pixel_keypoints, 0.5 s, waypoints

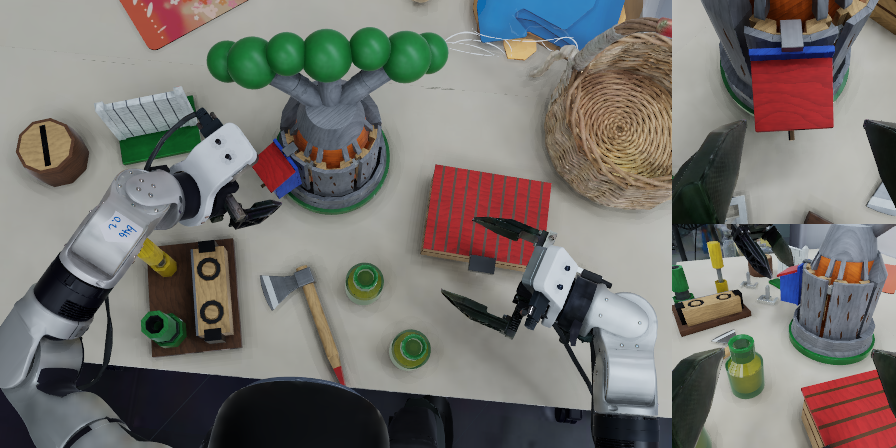R 139 38 793, -89 -38 25, 44 -87 24, 82. L -86 -49 844, 62 -19 76, 55 80 -25, 64. Camera 917, 0 -24 -97

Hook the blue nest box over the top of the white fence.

R736622500609617500647491499 L342457499442470502405389498
